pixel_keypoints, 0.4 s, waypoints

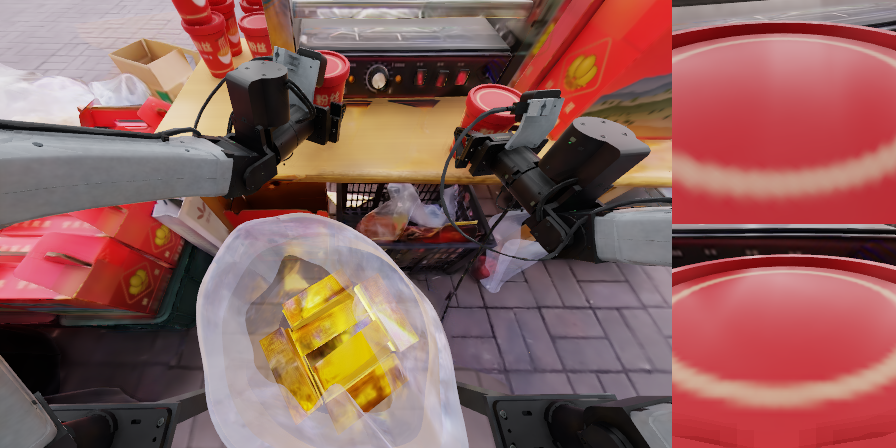R 280 -178 431, -13 -78 61, 99 -11 6, 85. L -27 -241 443, 42 -69 59, 91 37 -20, 82. Camera 344, 1 -49 -87

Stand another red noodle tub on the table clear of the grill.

R683422499620366500668359499 L454361505509331505466312502
